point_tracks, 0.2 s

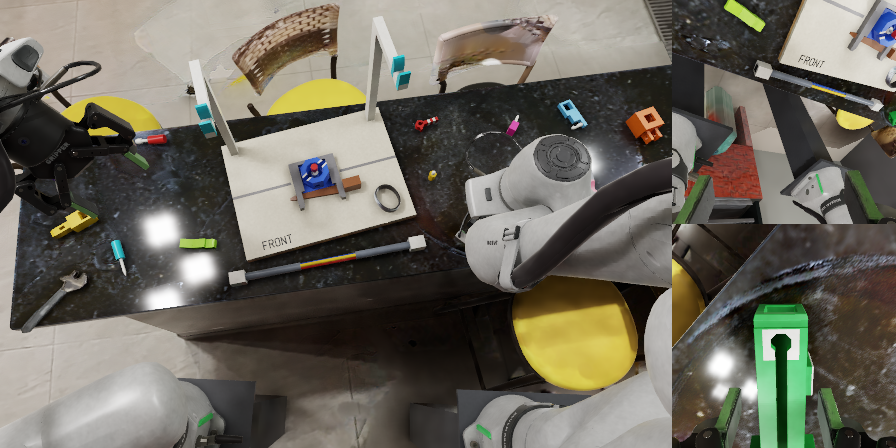R 309 -8 925, 8 22 97, -78 -59 20, 53. L -295 -48 650, 43 43 80, 73 -68 -3, 85. Camera 917, -1 -32 -95
0: (511.5, 203.5, 0.809)
1: (510.1, 230.9, 0.918)
2: (478.3, 208.9, 0.933)
10: (40.4, 138.8, 0.554)
11: (148.7, 162.7, 0.648)
12: (93.7, 214.8, 0.651)

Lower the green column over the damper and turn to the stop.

0: (511.1, 201.8, 0.821)
1: (510.9, 228.2, 0.930)
2: (479.2, 207.3, 0.945)
10: (40.4, 138.6, 0.554)
11: (148.8, 162.5, 0.648)
12: (93.6, 214.7, 0.651)
